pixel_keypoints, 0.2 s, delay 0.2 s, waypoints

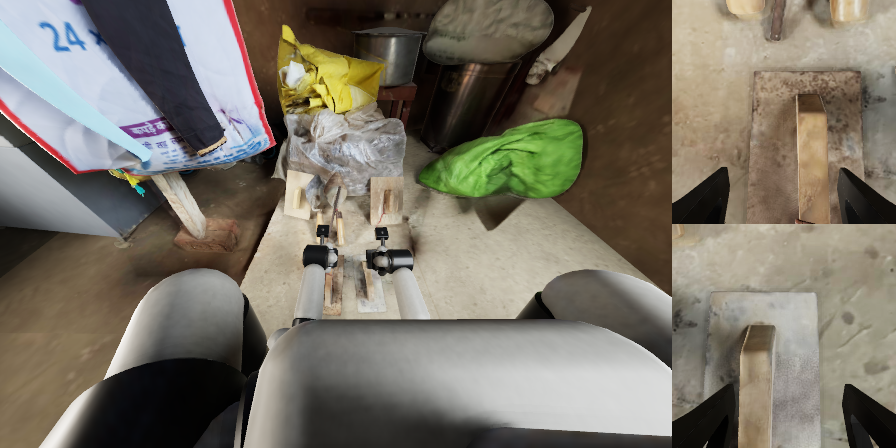R 156 132 761, -3 14 99, 100 -1 3, 54. L -46 124 754, 3 16 99, 100 6 -4, 54. Base. Camera 752, 0 -70 -72

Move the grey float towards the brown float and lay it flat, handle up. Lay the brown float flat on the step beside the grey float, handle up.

done
